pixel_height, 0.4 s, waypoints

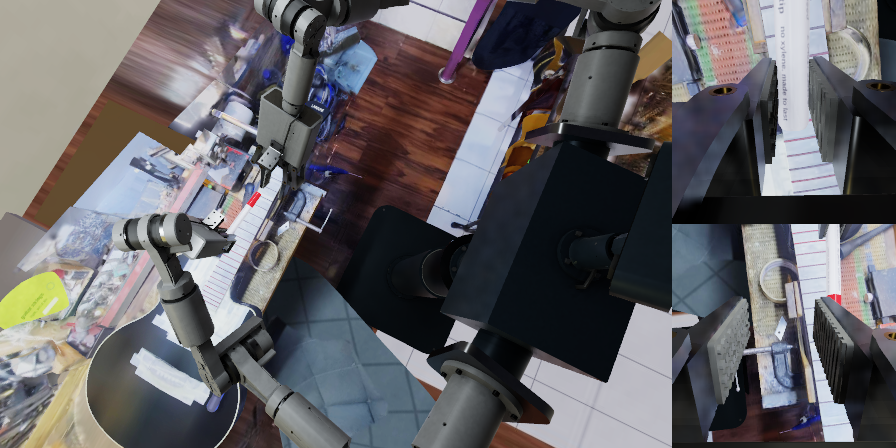R -124 711 198, -28 87 -42, -83 0 55, 34. L -251 830 114, 12 98 13, 82 -3 -57, 15. Base. Camera 1014, 0 99 17, 100 0 0

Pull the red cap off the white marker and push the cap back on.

R274186303500500500502 L199230102500499505485
